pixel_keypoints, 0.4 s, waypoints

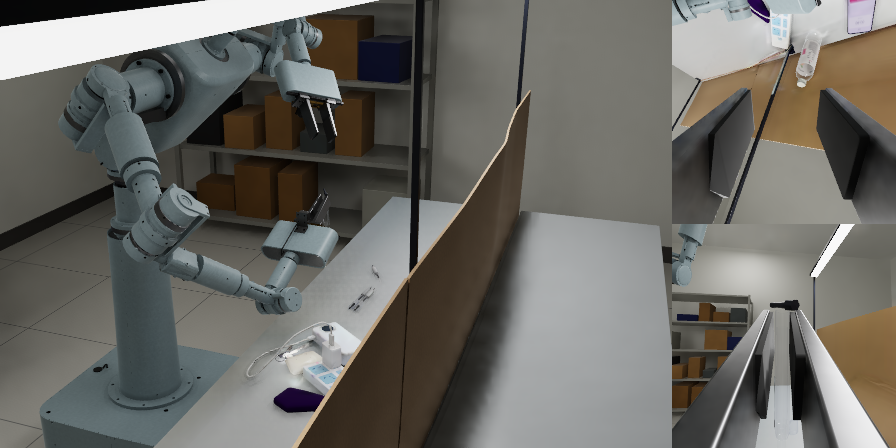R -31 -50 1797, 38 -71 59, 90 14 -41, 9. L -30 -204 1704, 25 88 -41, 79 6 61, 42. Camera 867, 0 -94 -34

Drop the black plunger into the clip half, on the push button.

R467523500483468499492470501 L479310501498381507478379512
